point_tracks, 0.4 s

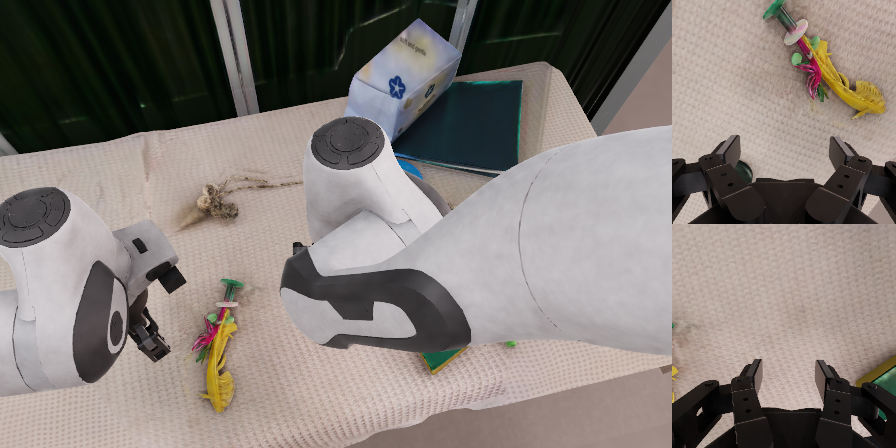R 10 74 793, 0 46 89, 100 -1 1, 47. L -269 142 766, 0 46 89, 63 69 -36, 80. Camera 851, 0 -46 -89
0: (344.0, 238.6, 0.687)
1: (319.7, 274.5, 0.793)
2: (365.8, 274.0, 0.794)
10: (114.9, 295.6, 0.659)
11: (163.6, 352.0, 0.748)
12: (128.2, 298.3, 0.784)

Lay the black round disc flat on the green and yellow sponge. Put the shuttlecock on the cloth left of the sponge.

0: (247.3, 240.1, 0.694)
1: (237.1, 273.4, 0.802)
2: (282.4, 276.8, 0.799)
10: (26.1, 300.4, 0.673)
11: (84.0, 355.3, 0.762)
12: (52.9, 302.2, 0.798)
